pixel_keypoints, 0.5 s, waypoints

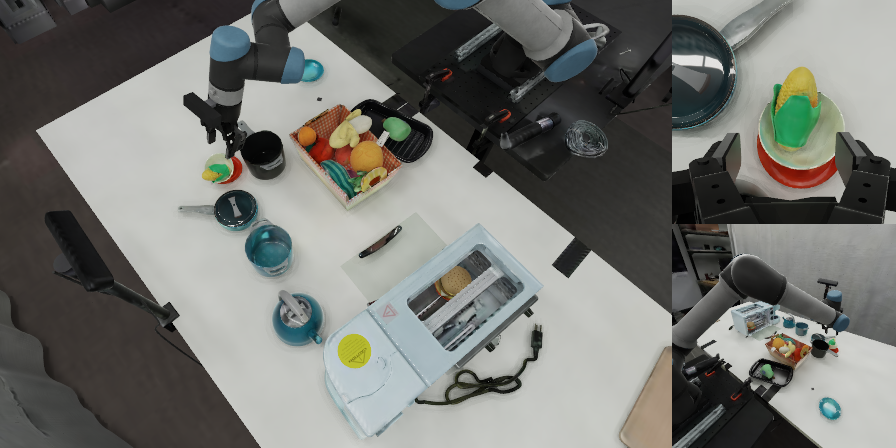R -289 -196 1076, -27 59 76, -76 -62 20, 56. Camera 1018, 0 -45 -89

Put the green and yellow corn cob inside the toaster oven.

R383375570388436566371408568
